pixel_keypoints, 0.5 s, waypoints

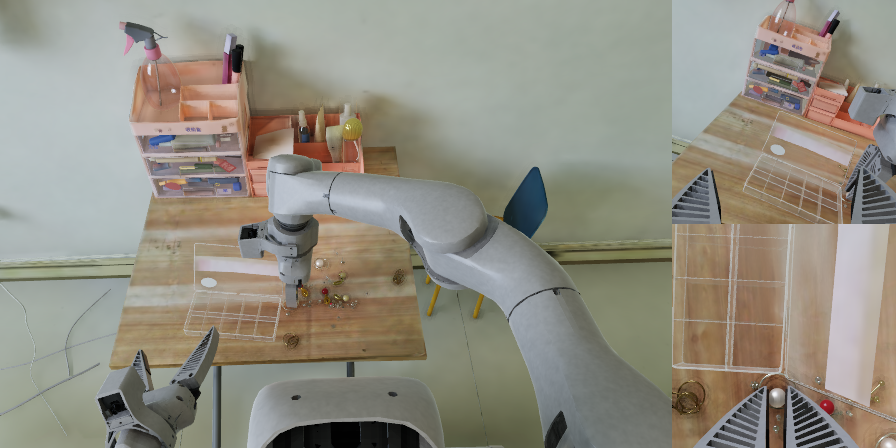R -88 151 1158, -6 66 75, 3 -75 66, 13. L -255 196 926, -2 -47 88, 94 -32 -15, 119. Camera 995, -1 -66 -75

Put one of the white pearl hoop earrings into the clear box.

R437581431442646438443627436
